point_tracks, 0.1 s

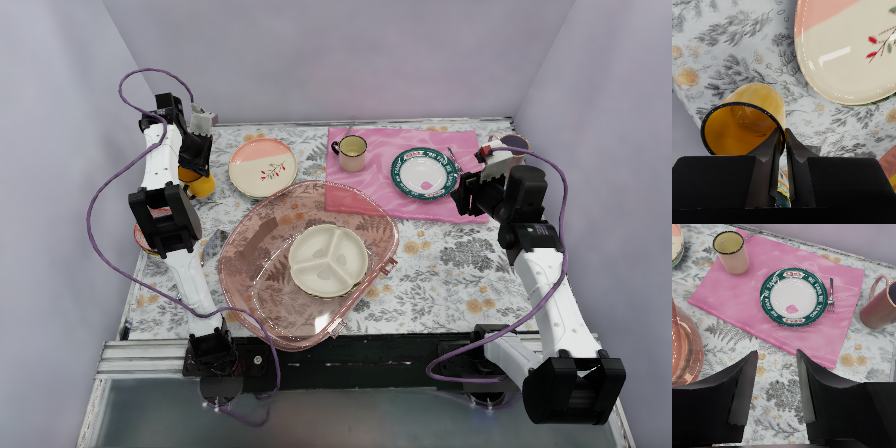R 293 -79 878, -30 -54 78, 94 -31 15, 41. L -365 -148 1071, 14 14 98, 97 18 -17, 5. Camera 952, -3 -51 -86
0: (496.1, 217.1, 0.784)
1: (451.4, 193.4, 0.873)
2: (474.9, 185.6, 0.882)
10: (182.9, 158.0, 0.953)
11: (209.8, 172.0, 1.069)
12: (201.9, 170.6, 1.073)

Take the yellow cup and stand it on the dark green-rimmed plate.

0: (481.2, 224.2, 0.781)
1: (438.6, 197.5, 0.868)
2: (463.1, 189.7, 0.876)
10: (176.9, 162.4, 0.902)
11: (206.7, 171.2, 1.018)
12: (199.9, 170.5, 1.022)
